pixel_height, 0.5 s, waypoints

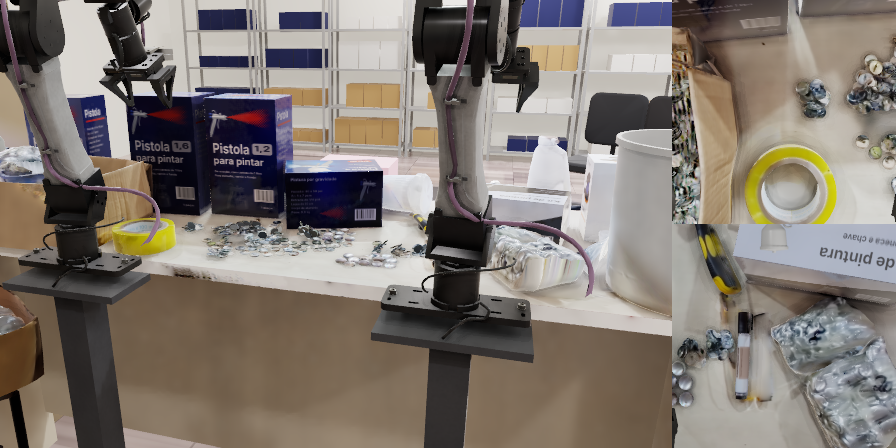R 263 95 981, 10 87 49, 97 2 -24, 84. L -377 108 1167, 13 90 41, 96 0 -30, 83. Camera 392, 0 30 95, 100 0 0

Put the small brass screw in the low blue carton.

R459118269524496497482 L173122240512495496486
